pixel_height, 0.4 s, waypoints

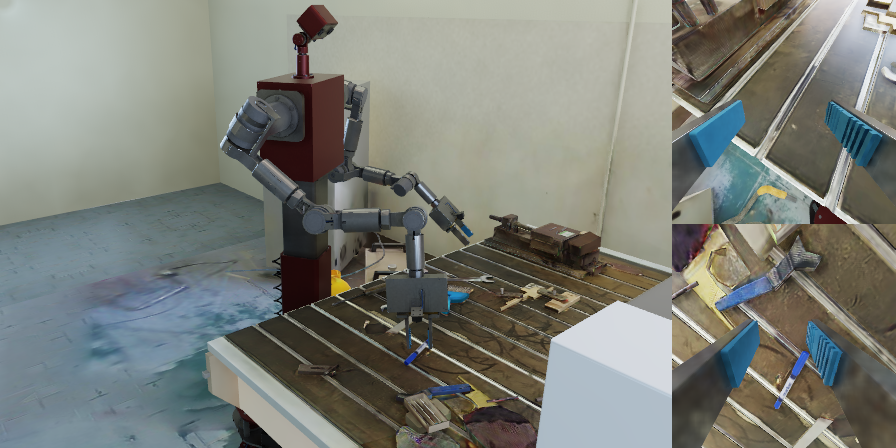R 203 771 1276, 6 97 -22, -98 10 17, 42. L 482 806 2066, 69 69 -24, -35 2 -94, 74. Base. Camera 873, 0 34 94, 100 0 0

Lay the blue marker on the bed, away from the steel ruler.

R418328091535536497498 L467237067 B500500500
